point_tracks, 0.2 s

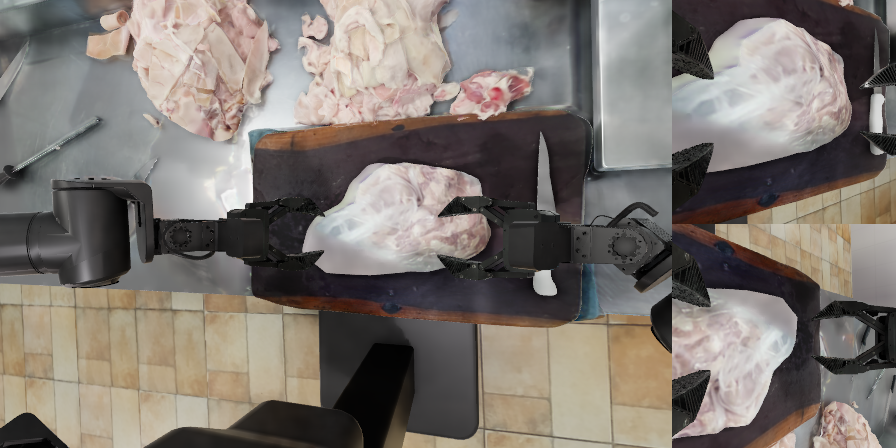R 166 19 595, -62 -1 79, 1 -100 -1, 59. L -25 17 664, 80 1 59, -2 100 2, 60. Camera 750, -30 1 -95
0: (516.0, 239.5, 0.500)
1: (440.3, 261.2, 0.595)
2: (441.0, 211.1, 0.595)
10: (259.4, 234.0, 0.593)
11: (321.6, 256.1, 0.665)
12: (322.6, 210.8, 0.664)

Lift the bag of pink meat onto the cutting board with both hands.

0: (521.7, 238.2, 0.485)
1: (443.3, 260.9, 0.581)
2: (444.2, 207.5, 0.579)
10: (251.3, 235.2, 0.580)
11: (315.6, 257.6, 0.653)
12: (316.5, 210.5, 0.651)
